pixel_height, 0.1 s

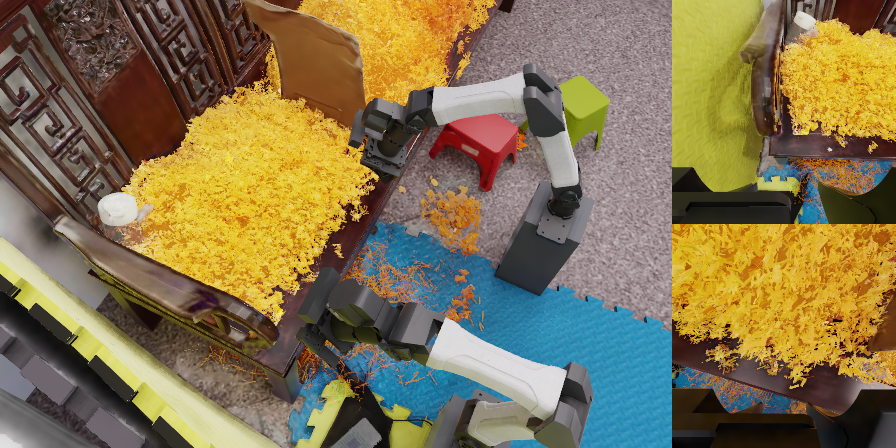R 129 1184 841, -36 93 8, 19 -1 98, 53. L -23 1022 366, -67 66 33, 44 0 90, 73. Camera 1592, 0 86 50, 100 0 0

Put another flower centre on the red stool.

R388176406499495495501 L324332569500500500500
